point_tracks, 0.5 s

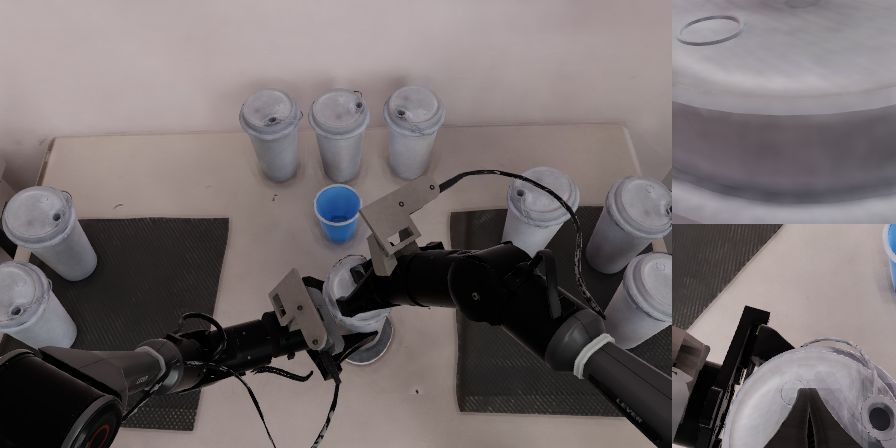R 29 63 749, -51 4 86, 77 -41 48, 0. L 26 119 831, 86 -14 48, 41 77 -50, 69. Camera 848, -3 -51 -86
0: (424.0, 280.2, 0.646)
1: (354.1, 280.3, 0.744)
2: (366.8, 272.7, 0.754)
10: (273.1, 334.8, 0.773)
11: (370.5, 343.0, 0.809)
12: (342.1, 286.5, 0.853)

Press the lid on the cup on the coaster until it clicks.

0: (426.8, 270.6, 0.625)
1: (355.2, 273.4, 0.724)
2: (368.2, 265.6, 0.733)
10: (273.2, 335.0, 0.773)
11: (369.8, 341.8, 0.809)
12: (343.0, 288.1, 0.851)
